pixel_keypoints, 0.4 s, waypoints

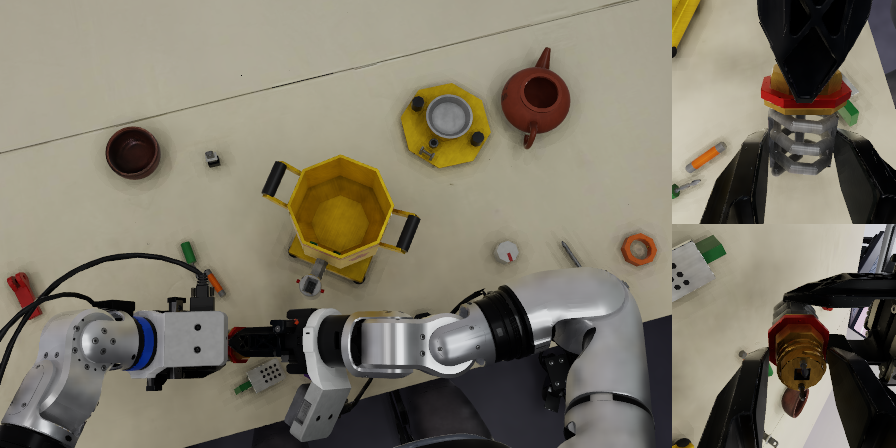R -89 122 729, -83 11 55, -56 -14 -82, 33. L -126 129 750, 57 16 81, 3 98 -21, 33. Camera 833, 0 -21 -98

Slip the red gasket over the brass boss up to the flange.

R509674500420676483406676519 L291677500381695505380667496
